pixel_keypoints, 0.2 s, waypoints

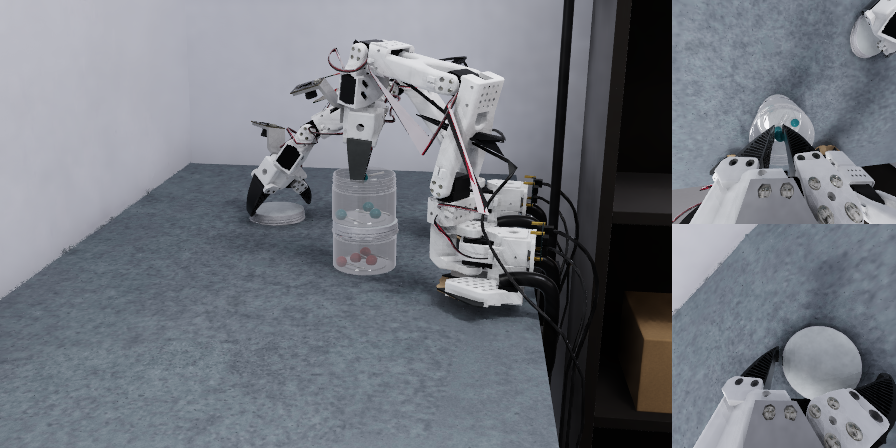R -113 -22 1380, -55 73 40, 66 8 75, 97. L 29 -67 1160, -9 92 39, 16 -37 91, 12. Camera 389, 0 -96 -28

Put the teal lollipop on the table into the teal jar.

R469398502397483501455494503 L528302508522436502520445506
